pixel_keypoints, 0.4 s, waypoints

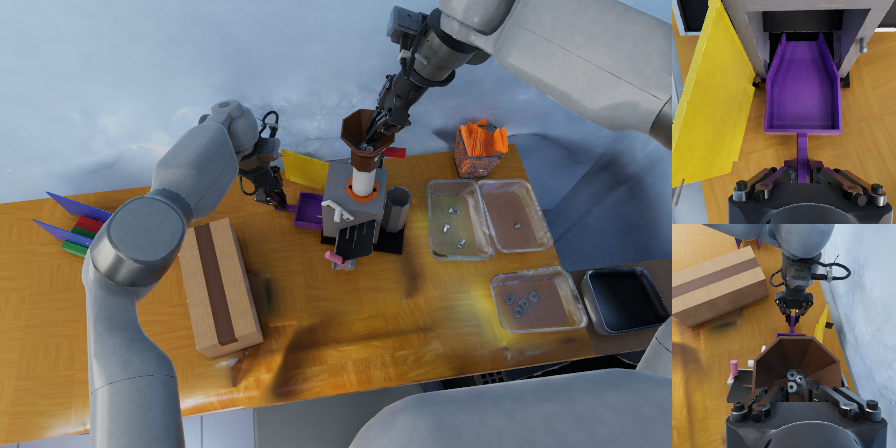R 59 -153 789, -37 38 85, 8 -89 44, 19. L -123 -40 1081, 28 47 84, -16 88 -44, 12. Camera 990, 0 -44 -90

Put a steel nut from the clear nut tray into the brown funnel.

R567305500533381501534358498 L433436500453483502454471498
